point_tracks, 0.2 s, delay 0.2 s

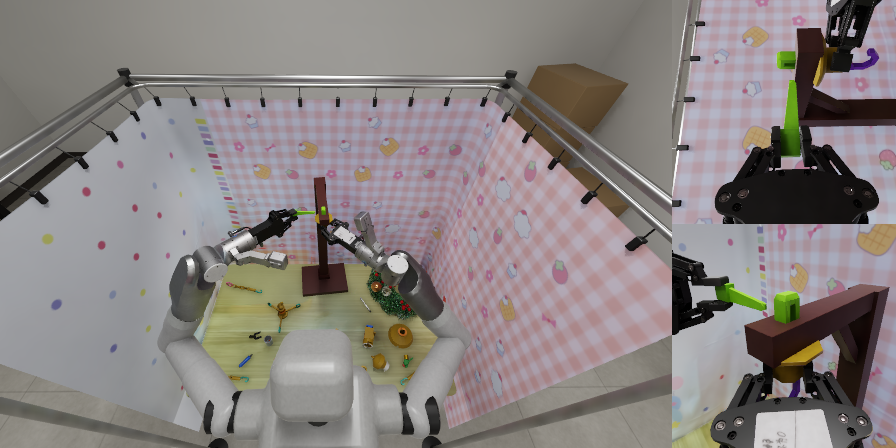R -34 1 841, -78 -53 33, 62 -57 55, 26. L -130 -25 789, 75 -48 46, 0 69 72, 17. Camera 1173, 1 -69 -72
0: (356.0, 245.4, 0.801)
1: (320.6, 228.4, 0.828)
2: (329.9, 220.1, 0.853)
10: (256.3, 235.9, 0.734)
11: (292.9, 220.0, 0.803)
12: (291.4, 211.0, 0.776)

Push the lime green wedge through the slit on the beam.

0: (356.0, 245.4, 0.801)
1: (321.9, 227.3, 0.832)
2: (328.8, 221.1, 0.850)
10: (260.7, 234.9, 0.735)
11: (296.6, 217.4, 0.798)
12: (295.8, 211.9, 0.782)
